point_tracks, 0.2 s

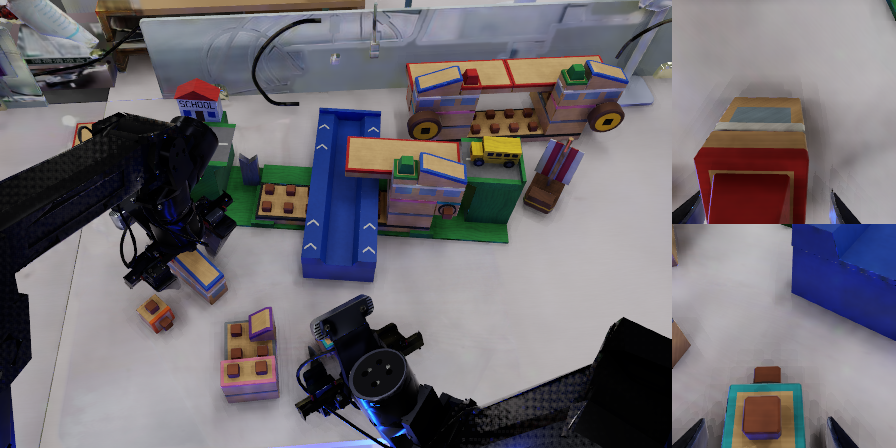R -2 151 732, -45 -33 83, 86 -42 30, 54. L -194 61 780, -2 56 83, 64 -63 44, 61. Camera 710, 1 -56 -83
0: (383.2, 396.4, 0.633)
1: (309.1, 356.3, 0.721)
2: (358.4, 328.5, 0.743)
10: (174.3, 218.7, 0.681)
11: (215.2, 249.8, 0.797)
12: (170.6, 288.9, 0.762)

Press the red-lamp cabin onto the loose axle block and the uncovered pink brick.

0: (383.2, 396.4, 0.633)
1: (308.8, 356.5, 0.721)
2: (358.8, 328.3, 0.744)
10: (175.3, 219.1, 0.684)
11: (216.0, 250.0, 0.801)
12: (170.9, 289.6, 0.764)
